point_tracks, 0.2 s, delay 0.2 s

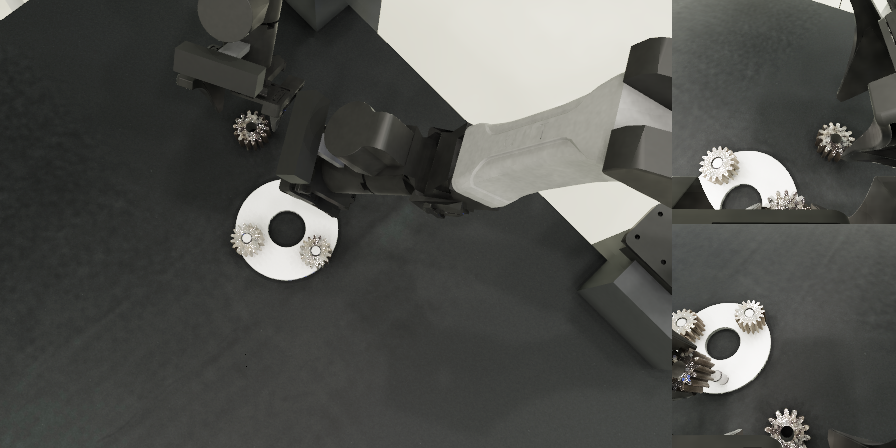R -114 -145 814, -23 78 59, -94 -33 7, 74. L -42 -56 792, -78 -6 63, 23 -95 19, 40. Camera 846, 0 -20 -98
0: (263.4, 23.8, 0.744)
1: (282.4, 124.1, 0.811)
2: (215.0, 101.3, 0.817)
10: (381.1, 181.6, 0.717)
11: (308.8, 157.8, 0.798)
12: (297.5, 202.3, 0.786)

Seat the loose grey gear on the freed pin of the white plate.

0: (263.4, 23.8, 0.744)
1: (282.3, 124.1, 0.811)
2: (215.1, 101.4, 0.817)
10: (379.0, 184.0, 0.726)
11: (306.6, 164.5, 0.805)
12: (297.6, 198.8, 0.796)
